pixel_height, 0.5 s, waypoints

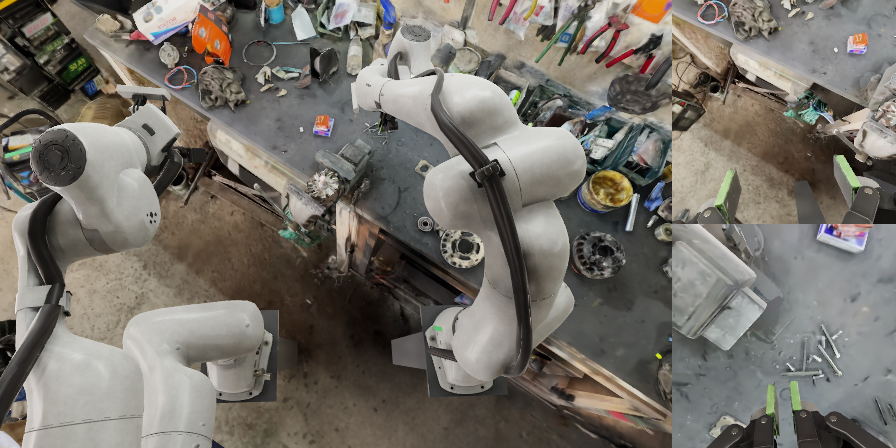R 137 971 648, -9 100 -3, -16 1 99, 14. L -333 688 389, -1 87 50, 100 0 1, 87. Camera 1088, -1 94 33, 100 1 0

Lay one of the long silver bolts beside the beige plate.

R363123049504453491499
